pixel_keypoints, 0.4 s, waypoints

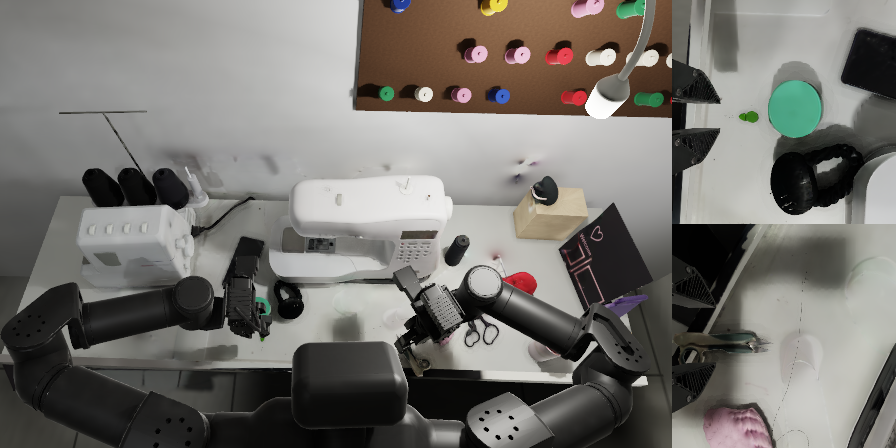R 189 288 1141, -10 50 86, 89 -35 31, 52. L -195 264 1142, -2 46 89, 100 -4 4, 25. Camera 1243, 1 -46 -89

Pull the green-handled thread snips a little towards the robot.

R591652496563684497591664498 L413640500428660500413661500
